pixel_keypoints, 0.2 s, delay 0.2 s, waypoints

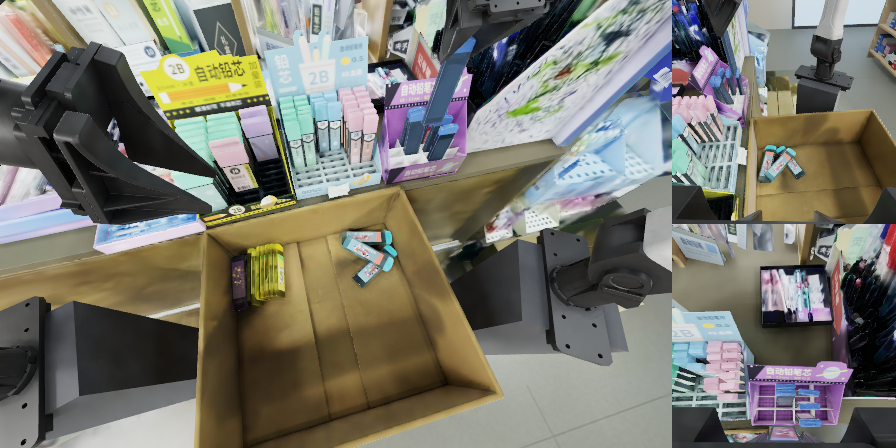R 144 -203 288, -11 -17 98, 98 -19 8, 27. L -139 -36 253, 89 10 44, 14 87 -48, 44. Camera 519, 0 -48 -88

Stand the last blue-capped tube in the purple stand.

R697185655600282597628276593 L201413500361487500370414500
